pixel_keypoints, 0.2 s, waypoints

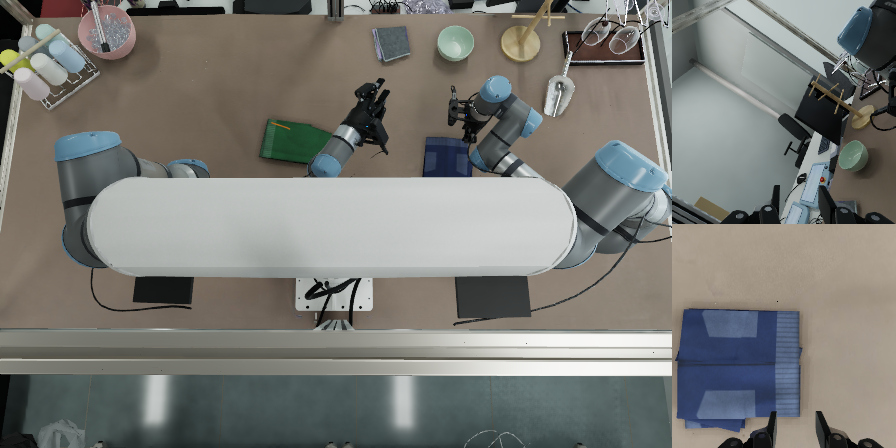R 453 -317 1535, 1 20 98, 10 -98 20, 42. L 135 -392 1259, 54 -81 24, 41 50 76, 41. Camera 1530, -1 -20 -98

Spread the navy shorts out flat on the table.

R636351527625386525626358525 L525343500551310503543283497
